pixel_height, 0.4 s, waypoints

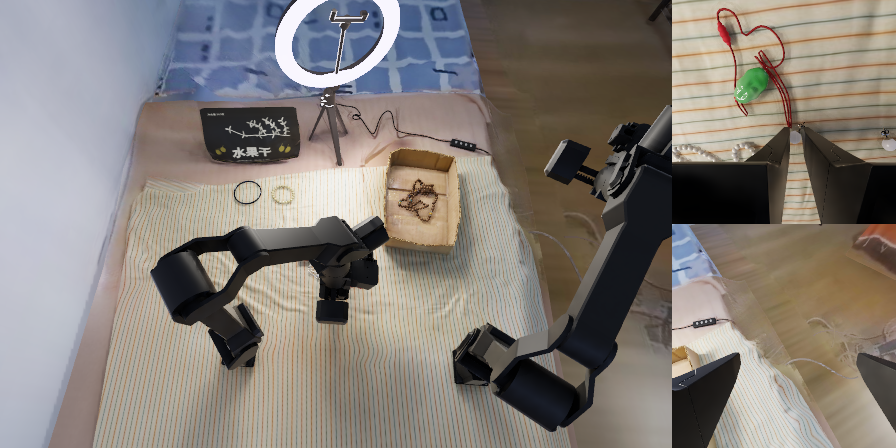R 455 530 377, 40 69 60, 84 -3 -54, 86. L 10 816 282, 2 100 1, -7 1 -100, 7. Camera 831, 1 88 48, 100 -2 0

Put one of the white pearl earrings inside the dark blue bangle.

R604178301 L335286029500500501493
